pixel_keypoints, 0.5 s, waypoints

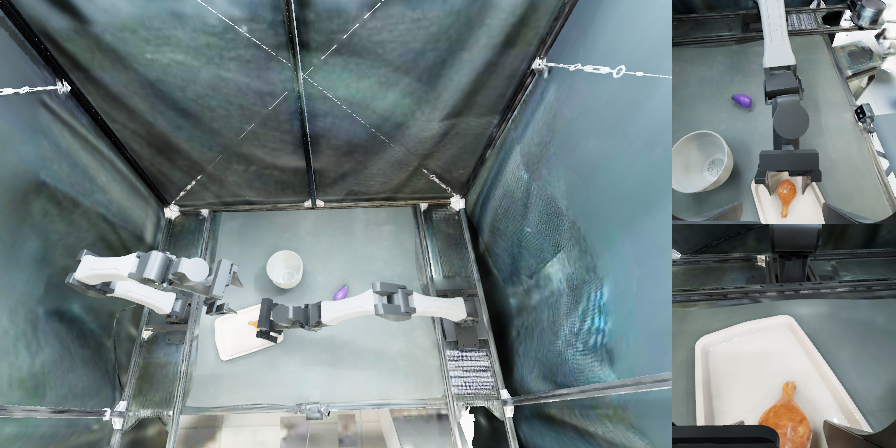R -251 349 1232, -88 17 44, 7 -88 47, 73. L -283 214 1014, 75 39 53, -11 87 -48, 74. Camera 1269, -1 -48 -88

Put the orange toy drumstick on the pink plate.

R467639441434666440439620447 L361593500
